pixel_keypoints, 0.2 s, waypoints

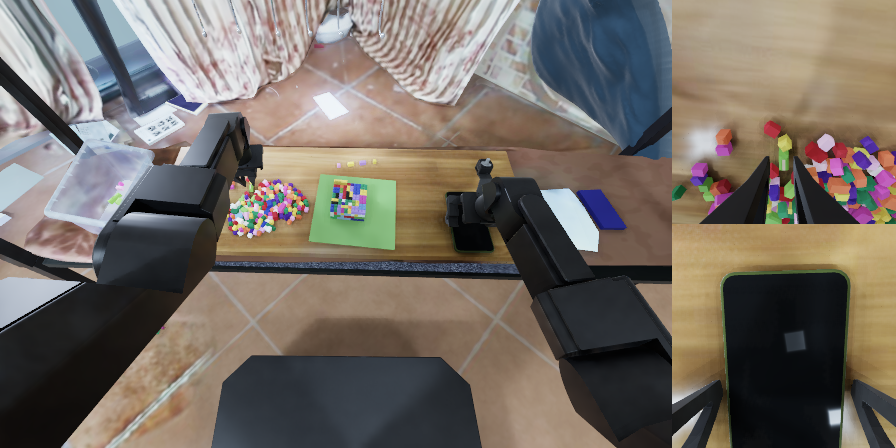R 312 -10 695, 0 26 97, 100 2 -1, 99. L -215 -104 734, -1 49 87, 99 -8 6, 18. Base. Camera 612, 0 -50 -87

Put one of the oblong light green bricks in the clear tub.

R659468500609493500657494500 L400390513423439512405442511 B500500501
